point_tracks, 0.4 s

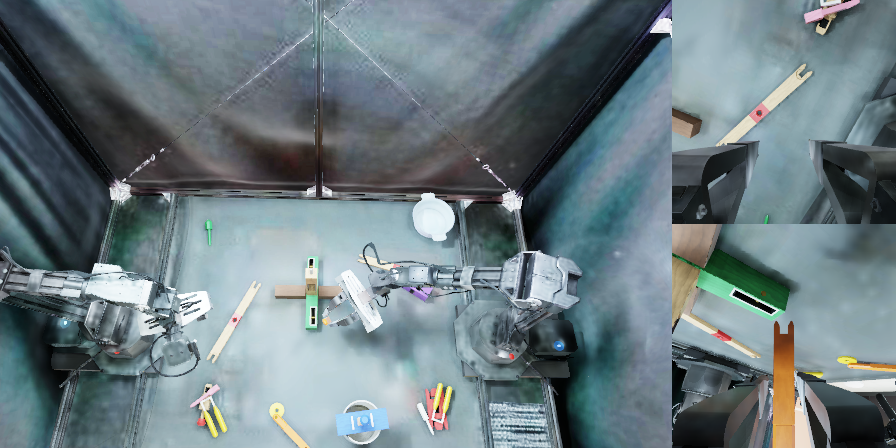R -15 234 1129, -71 52 47, 51 84 -17, 15. L -322 216 1035, 11 43 89, -93 36 -6, 39. Camera 1228, 3 -43 -90
0: (366.2, 297.4, 1.072)
1: (326.4, 312.9, 1.132)
2: (333.7, 325.5, 1.126)
10: (170.6, 305.1, 0.928)
11: (181.0, 324.6, 1.034)
12: (205.7, 314.9, 1.037)

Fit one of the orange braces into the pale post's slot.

0: (367.7, 288.3, 1.087)
1: (326.6, 304.0, 1.138)
2: (328.9, 311.6, 1.130)
10: (170.5, 305.1, 0.928)
11: (180.9, 324.7, 1.034)
12: (205.9, 314.9, 1.037)
